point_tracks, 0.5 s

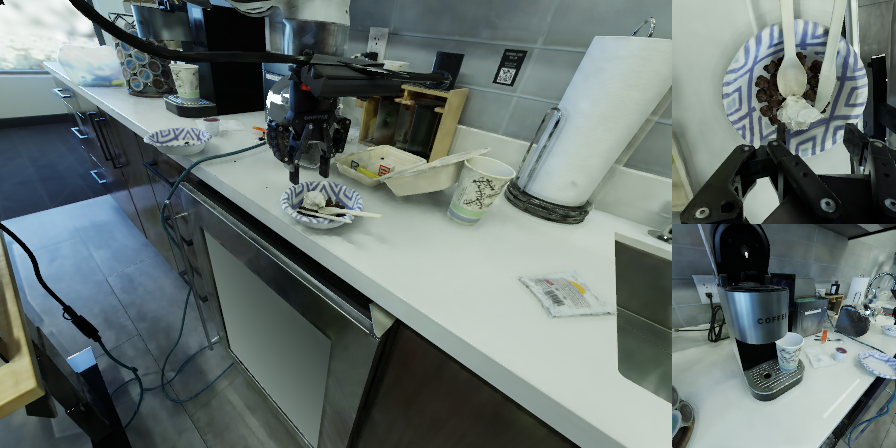R -47 -86 480, -10 82 57, -80 28 -54, 58. Camera 282, 10 -82 -56
0: (312.9, 102.1, 0.412)
1: (327.7, 171.3, 0.501)
2: (289.9, 179.3, 0.459)

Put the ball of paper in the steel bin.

0: (319.6, 126.3, 0.436)
1: (332.6, 188.0, 0.525)
2: (297.0, 197.0, 0.484)
